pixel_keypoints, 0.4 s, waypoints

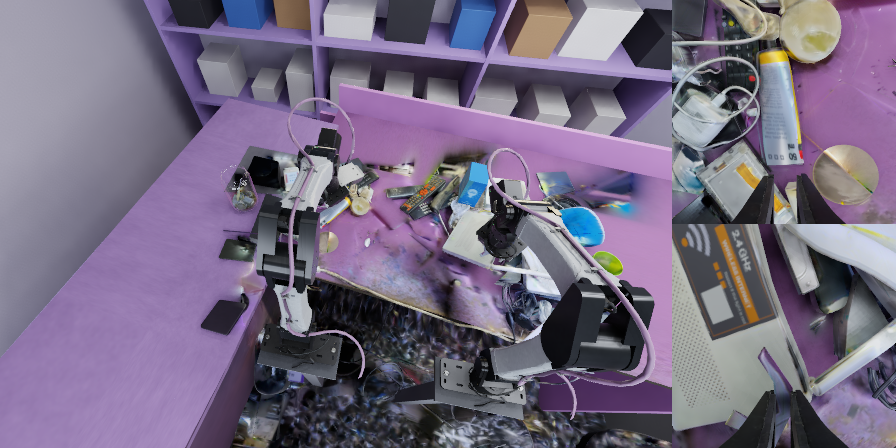R 436 64 805, 33 34 88, 56 68 -48, 7. L -8 -84 877, 13 23 96, 57 78 -26, 11. Camera 831, 0 -53 -85

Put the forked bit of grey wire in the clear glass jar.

R736537470727537465734545469 L544467594539506565537497568
